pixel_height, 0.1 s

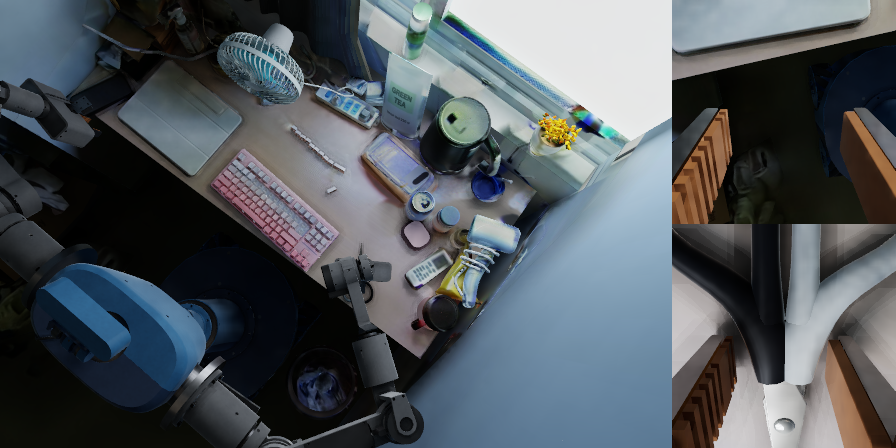R 56 1405 103, 0 100 5, -100 0 9, 28. L -557 1121 408, 17 98 11, 66 -3 -75, 35. Camera 1421, -1 99 16, 100 1 0

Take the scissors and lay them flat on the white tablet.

R360271037500500500472 L119136273487468497499
